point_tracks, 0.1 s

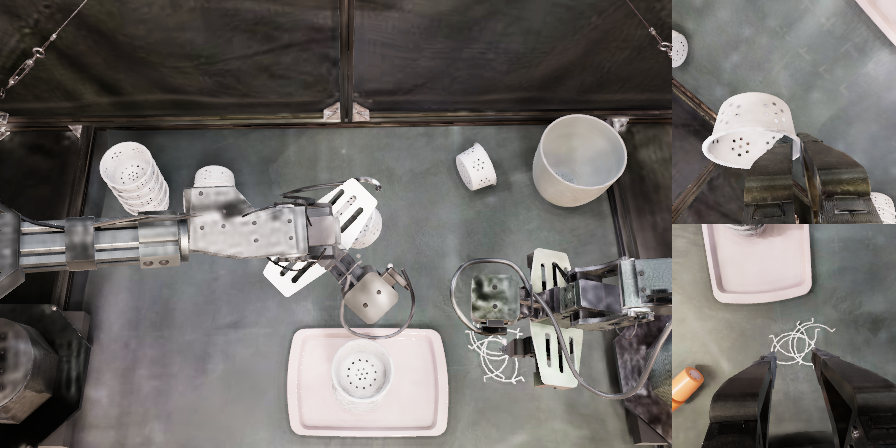R 209 135 810, -31 35 88, 8 -92 39, 26. L -2 16 846, 18 7 98, -68 73 7, 2. Camera 955, -1 -40 -92
0: (568.0, 311.7, 0.703)
1: (507.3, 352.9, 0.801)
2: (506.4, 316.1, 0.818)
10: (314.3, 230.6, 0.728)
11: (328.3, 242.6, 0.846)
12: (340.3, 229.9, 0.845)

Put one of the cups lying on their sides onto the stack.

0: (567.9, 311.8, 0.704)
1: (507.3, 353.8, 0.800)
2: (506.3, 315.4, 0.819)
10: (321.8, 257.9, 0.693)
11: (325.2, 252.6, 0.814)
12: (337.4, 242.0, 0.812)
